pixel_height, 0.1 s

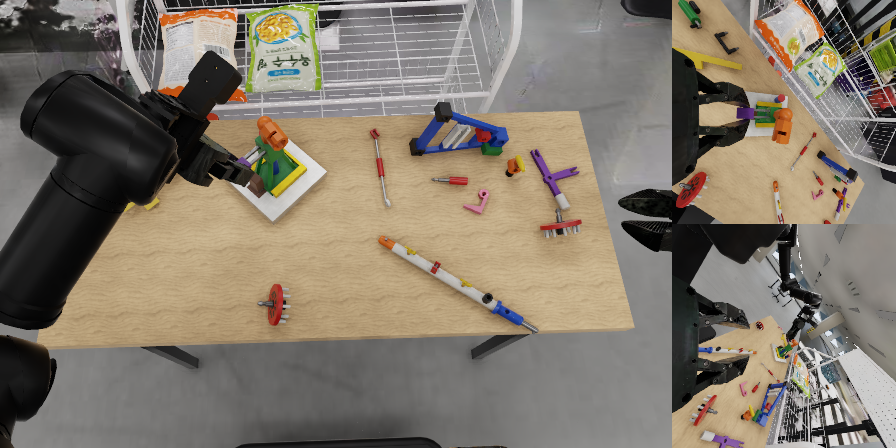R 372 591 259, -93 30 23, 36 48 80, 48. L -156 715 399, 26 90 35, 77 3 -64, 21. Camera 846, 0 92 38, 100 0 0

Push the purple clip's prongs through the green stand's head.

R625215254500500500501 L241164129500500500479
